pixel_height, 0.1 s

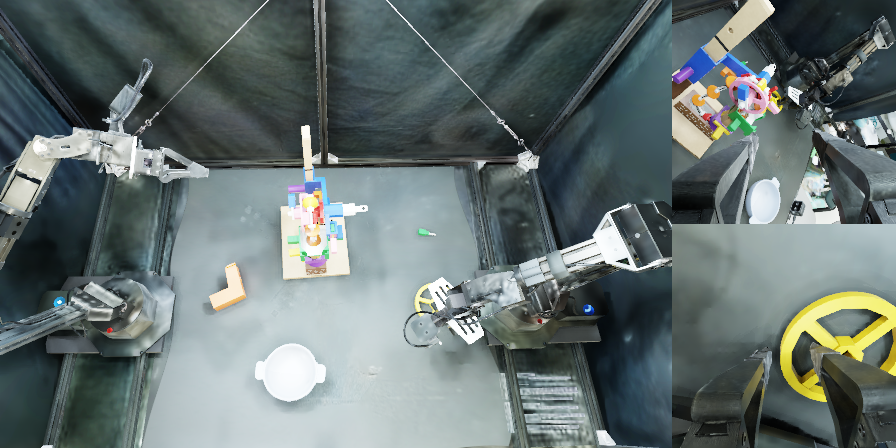R 281 1025 228, -2 100 0, -51 0 86, 29. L -225 623 393, 90 41 12, 41 -74 -54, 42. Camera 1043, 1 90 43, 100 -2 0

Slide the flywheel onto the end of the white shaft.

R448319012500500498499 L200171420500500500501
